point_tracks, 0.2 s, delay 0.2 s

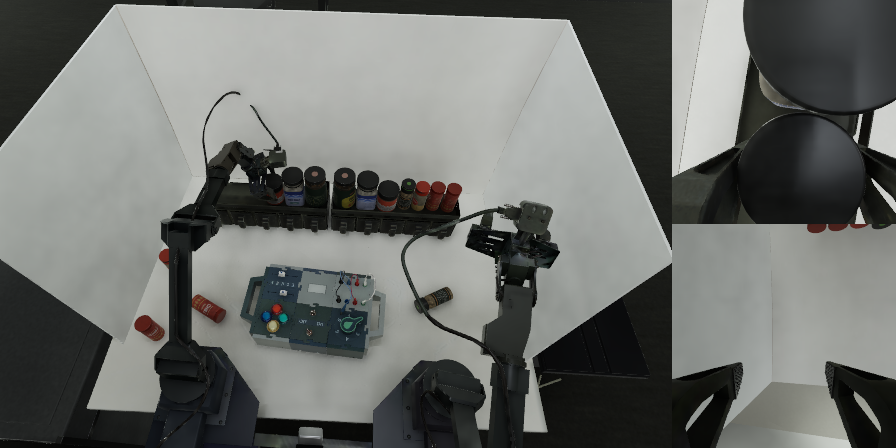R 344 -9 759, 29 -60 75, -95 -26 17, 66. L -198 -109 1208, 42 45 79, 9 84 -53, 66. Camera 1096, 0 -54 -84
0: (511.9, 259.2, 0.669)
1: (530.8, 224.8, 0.752)
2: (486.7, 213.8, 0.766)
10: (251.1, 168.0, 1.114)
11: (273.7, 200.4, 1.185)
12: (273.5, 179.1, 1.231)

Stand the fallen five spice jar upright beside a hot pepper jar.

0: (511.9, 259.2, 0.669)
1: (531.1, 224.9, 0.752)
2: (486.5, 213.8, 0.766)
10: (235.5, 163.9, 1.092)
11: (259.6, 197.0, 1.164)
12: (259.6, 175.2, 1.210)
